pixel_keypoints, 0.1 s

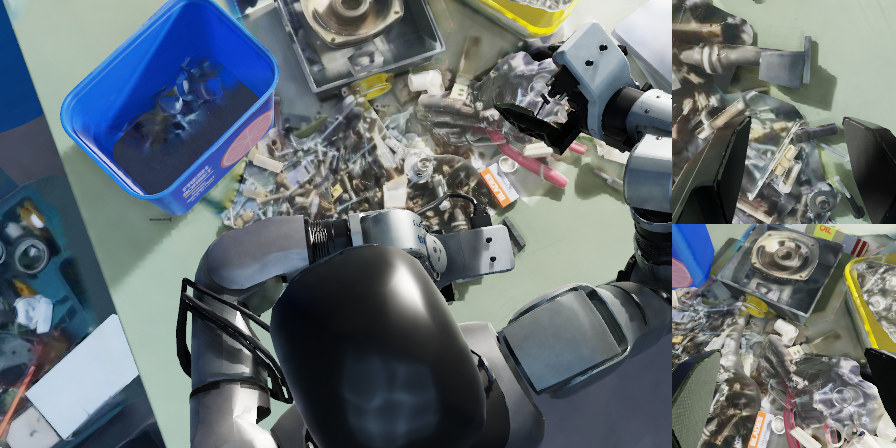R 201 -148 860, -61 -40 68, 68 -70 20, 82. L 124 56 970, 32 14 94, 17 96 -20, 51. Camera 1016, 0 -20 -98

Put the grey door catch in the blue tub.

L591554501619610501608526500
